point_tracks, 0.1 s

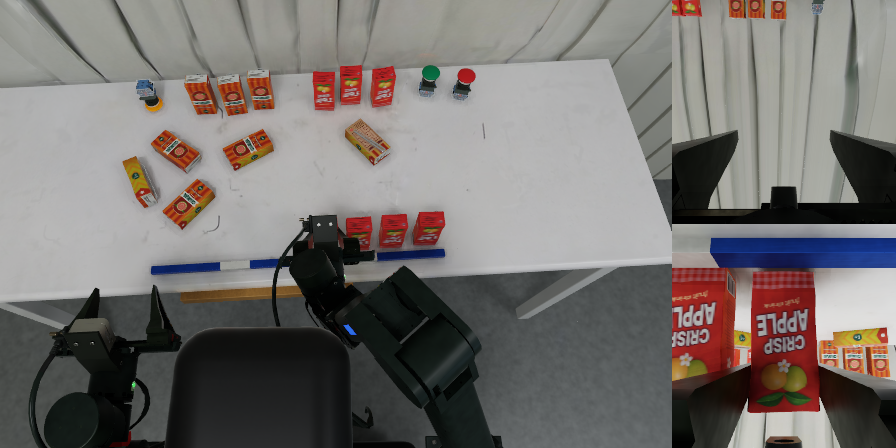R -21 17 915, -5 -61 79, -100 6 -2, 46. L -307 104 690, -4 -91 41, -100 6 2, 84. Camera 927, 0 -39 -92
0: (327.8, 276.2, 0.820)
1: (342.3, 231.9, 0.916)
2: (308.3, 233.9, 0.915)
10: (113.1, 381.5, 0.640)
11: (90.4, 297.2, 0.691)
12: (160.9, 293.5, 0.689)

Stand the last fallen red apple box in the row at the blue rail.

0: (327.2, 277.6, 0.823)
1: (345.6, 232.9, 0.919)
2: (304.0, 235.4, 0.917)
10: (113.2, 381.5, 0.640)
11: (90.5, 297.2, 0.691)
12: (161.0, 293.5, 0.689)
